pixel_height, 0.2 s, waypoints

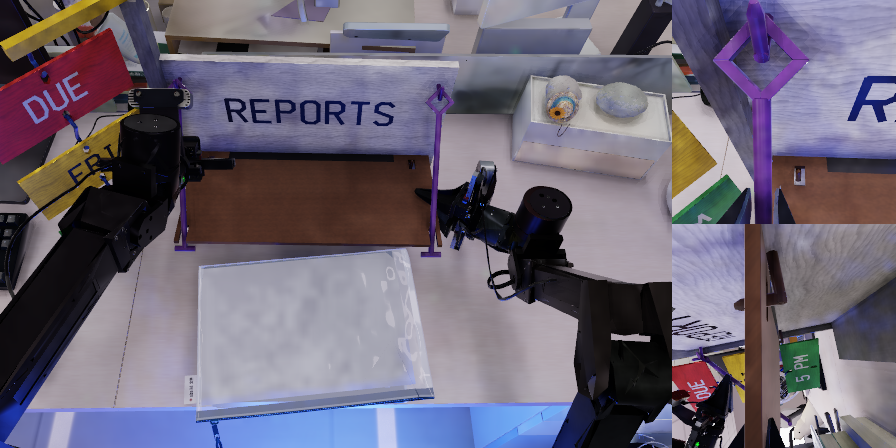R 155 750 483, -87 9 49, 0 98 -18, 6. L -204 644 495, -5 53 85, 100 3 4, 12. Camera 899, 2 87 50, 100 -3 0

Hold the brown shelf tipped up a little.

R421196149500500500494 L179144255500500500518
